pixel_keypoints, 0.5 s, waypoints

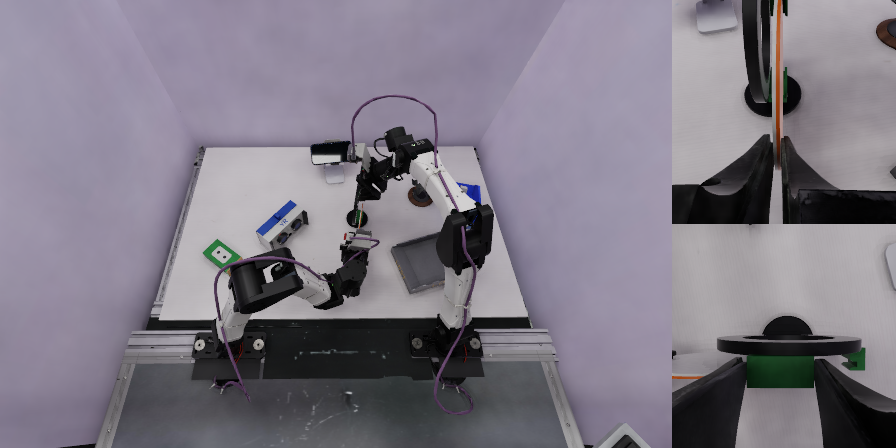R 79 -104 967, -72 25 65, 18 -84 52, 46. L 66 43 970, 16 -82 55, 99 14 -8, 4. Camera 951, 0 -52 -85

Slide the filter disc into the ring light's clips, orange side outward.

R558429500524459505527440495 L515567505523516505519515505
